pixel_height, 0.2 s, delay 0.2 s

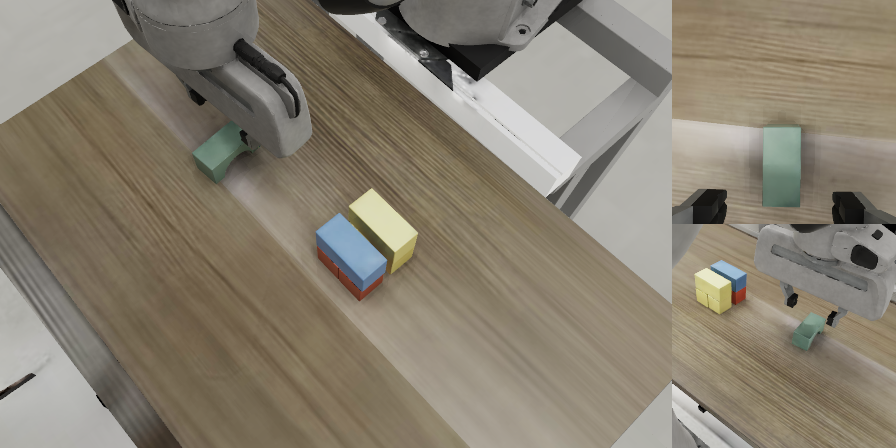R -106 491 360, 0 100 -1, -73 0 68, 60. Camera 558, 0 90 44, 100 1 0

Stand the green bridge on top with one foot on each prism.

R223115065500500500500
